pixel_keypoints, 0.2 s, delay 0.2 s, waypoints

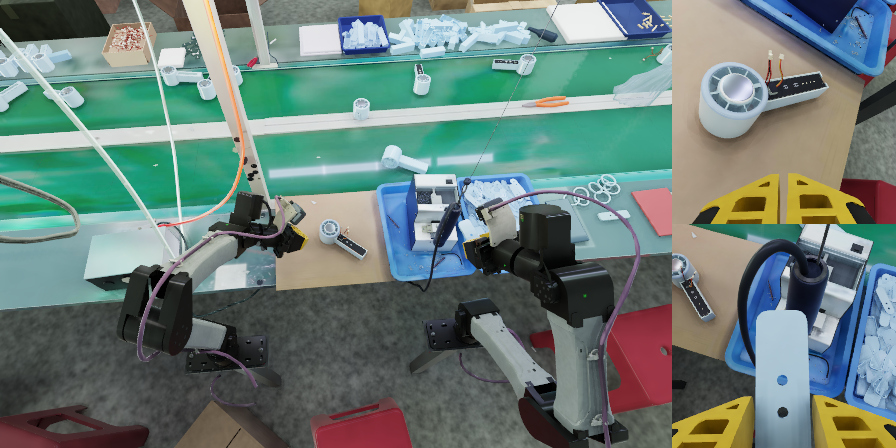R 290 36 726, -23 -21 95, 92 -36 15, 25. L -86 40 943, 80 10 59, 46 53 -71, 0. Camera 962, -2 -48 -88

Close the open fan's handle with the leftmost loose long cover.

R667560512614553502625541509 L427517500470525500467519500
